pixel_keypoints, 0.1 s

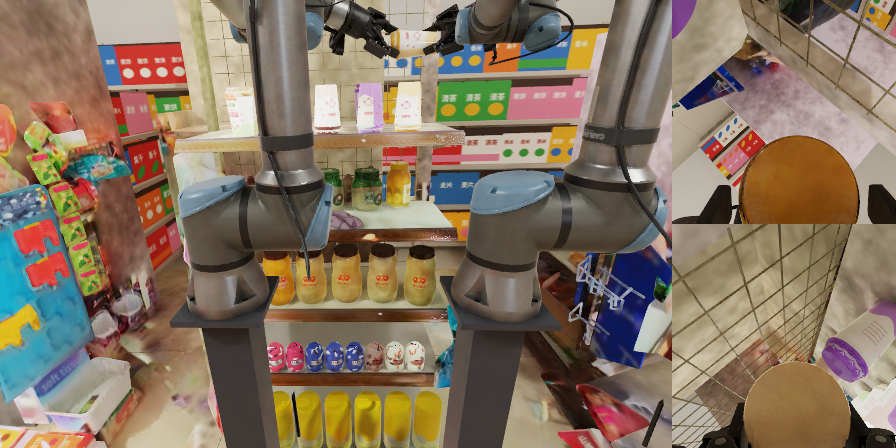R 252 -509 969, -82 17 55, -4 94 -34, 61. L 174 -509 978, 89 22 41, 4 -91 40, 87. Camera 112, -3 -93 -36

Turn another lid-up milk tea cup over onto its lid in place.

R635199501591223494592239508 L519203501554212503556254499
